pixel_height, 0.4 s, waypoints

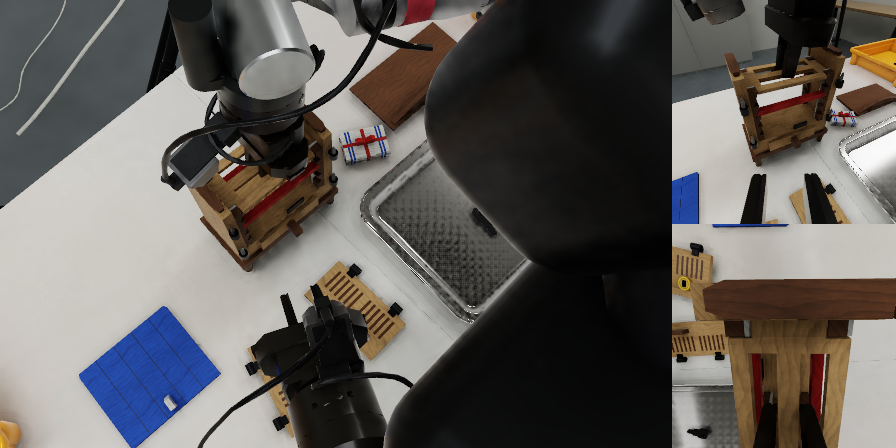R -92 680 328, -10 99 -5, -67 -3 74, 13. L -37 676 153, -30 19 93, 95 -1 31, 24. Camera 884, 0 94 34, 100 0 0

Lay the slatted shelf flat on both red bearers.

R261163196500500500487 L303302208500500500499
